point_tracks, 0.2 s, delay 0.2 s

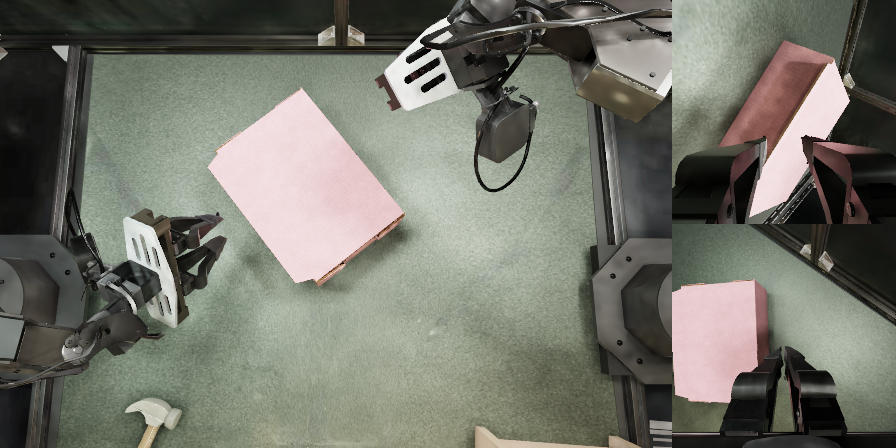R 78 -170 540, -31 -3 95, 80 -55 24, 0. L -156 10 604, 43 -52 73, 2 -81 -59, 26. Camera 712, 0 -18 -98
0: (461.2, 42.7, 0.426)
1: (396.4, 82.4, 0.538)
2: (409.5, 74.3, 0.543)
10: (149.5, 289.4, 0.515)
11: (214.0, 216.9, 0.590)
12: (218.7, 245.3, 0.617)

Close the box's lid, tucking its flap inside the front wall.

0: (462.5, 41.1, 0.426)
1: (397.4, 81.0, 0.538)
2: (410.5, 72.9, 0.542)
10: (149.8, 292.3, 0.545)
11: (224.4, 222.6, 0.595)
12: (225.3, 242.9, 0.630)
